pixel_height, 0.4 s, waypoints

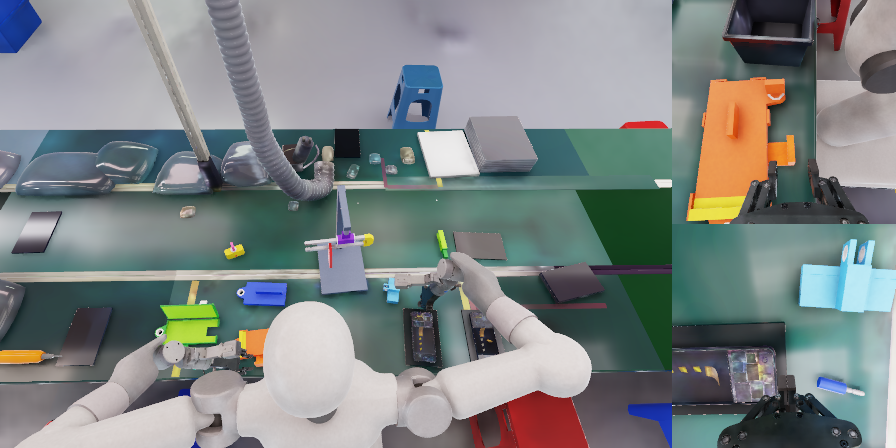R 318 1190 448, -18 98 -3, 6 4 100, 0. L -258 1184 250, 71 70 9, 12 0 -99, 31. Camera 1244, 1 84 55, 100 -2 0

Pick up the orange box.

R421304054500499499500 L255363042500500500499
